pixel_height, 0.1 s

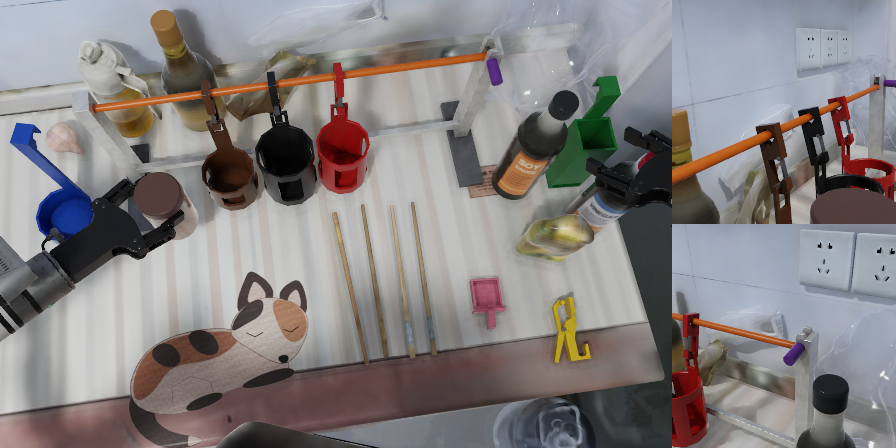R 333 645 302, -55 45 70, 79 0 62, 58. L -227 711 263, 68 25 69, 71 4 -71, 59. Camera 892, 0 95 31, 100 0 0

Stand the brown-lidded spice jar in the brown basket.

R617153247500500500500 L194172207503500500459
